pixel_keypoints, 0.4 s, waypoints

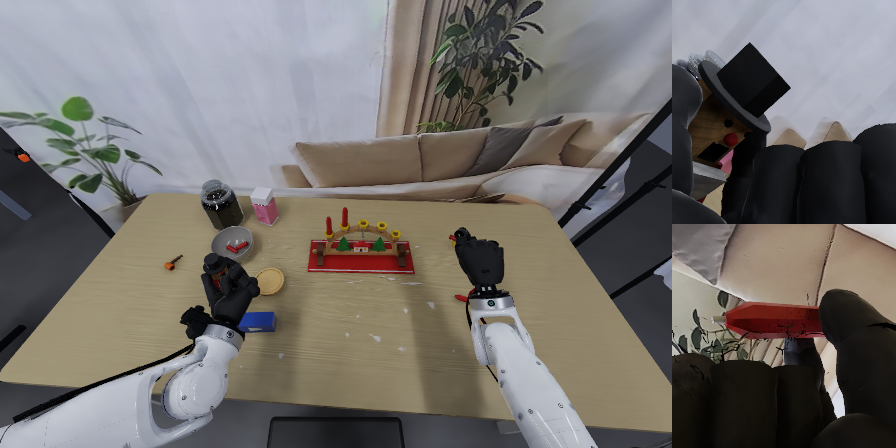R 322 42 649, -21 -35 91, -14 94 32, 13, tips 14 -137 198, 21 -147 185, -4 -128 129, 4 -129 100, 23 -132 101. L -268 101 584, -77 -50 40, 64 -57 51, 33, tips -18 137 197, -5 174 189, -21 138 96, -6 135 87, 10 128 81. Camera 708, -1 -67 -74

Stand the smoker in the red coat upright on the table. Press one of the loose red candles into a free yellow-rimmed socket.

R649545502613512510613523502t500500500i500500500 L433617471411554475403561507t500500500i500500500l500500500
